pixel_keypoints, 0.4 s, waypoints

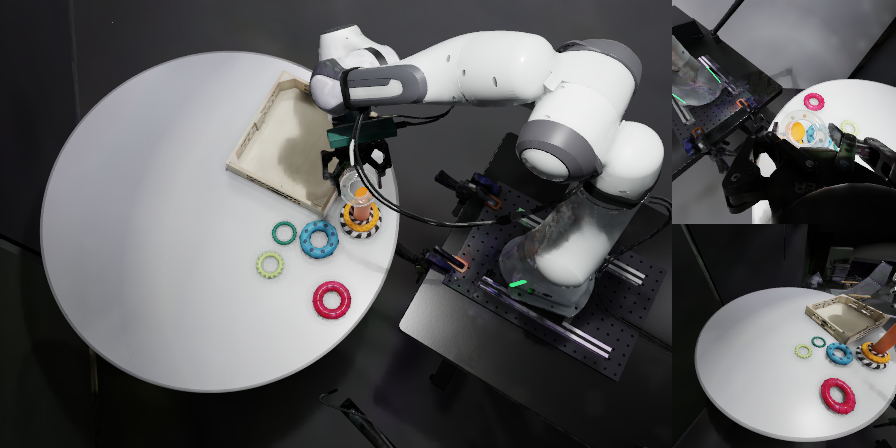R 51 -71 1275, 14 87 47, -98 19 -6, 85. Camera 1419, 0 -29 -96

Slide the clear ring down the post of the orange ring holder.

R524371496551443495511454496
